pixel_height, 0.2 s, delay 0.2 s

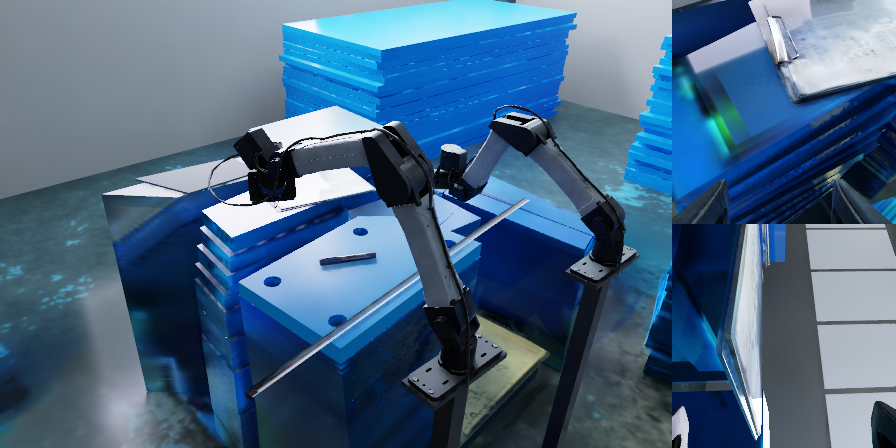R 150 685 1472, -100 -3 2, 3 -100 -1, 87. L -149 583 1180, -12 57 81, 99 -1 15, 49. Camera 1401, 0 49 87, 100 0 0

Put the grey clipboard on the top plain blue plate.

R375185695499512498499 L272191818500500500501
